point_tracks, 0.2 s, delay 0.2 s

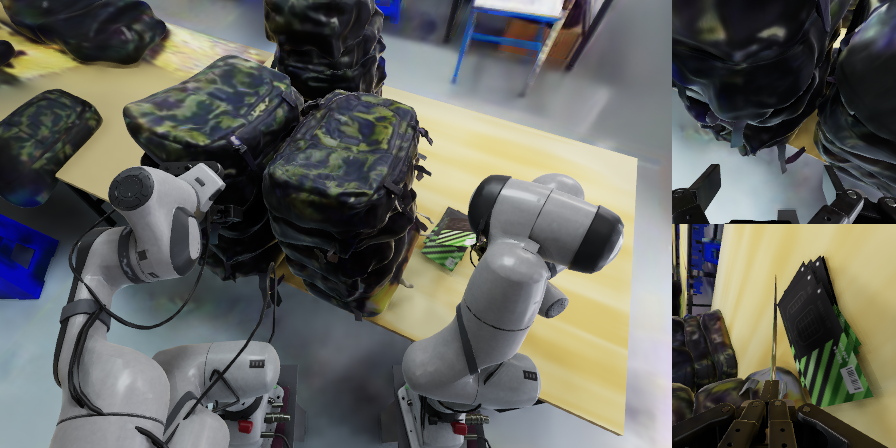R 465 78 1200, -22 -37 90, 19 89 41, 2. L -286 -15 872, 4 10 99, 100 -2 -4, 88. Camera 1250, -1 -53 -85
0: (498.2, 264.5, 1.092)
1: (475.4, 244.7, 1.195)
2: (475.6, 250.4, 1.204)
10: (196.9, 210.9, 0.752)
11: (240.1, 217.4, 0.869)
12: (196.0, 218.3, 0.874)

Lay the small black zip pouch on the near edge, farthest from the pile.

0: (497.2, 265.1, 1.092)
1: (473.5, 245.9, 1.196)
2: (473.7, 251.1, 1.204)
